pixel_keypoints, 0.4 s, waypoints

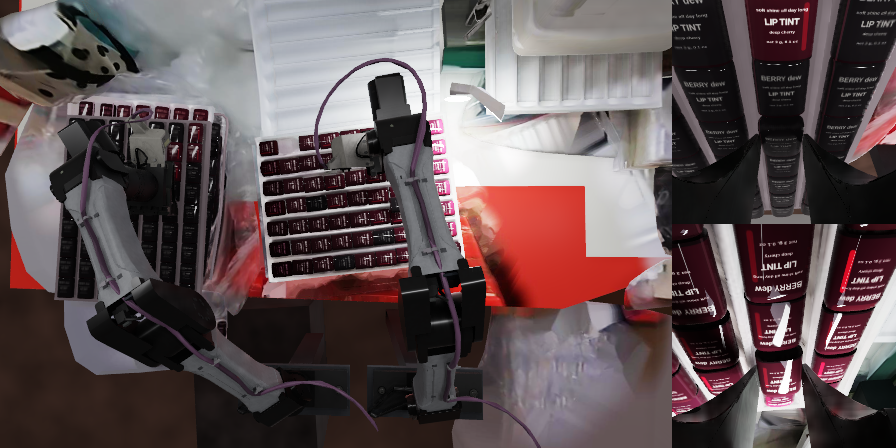R 141 -146 819, 8 -9 99, -15 -99 -7, 31. L -340 -32 834, 8 0 100, 100 4 -8, 30. Camera 939, -6 -4 -100

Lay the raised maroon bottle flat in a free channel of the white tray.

R578378497573405497569371498 L299473501343478501322477501
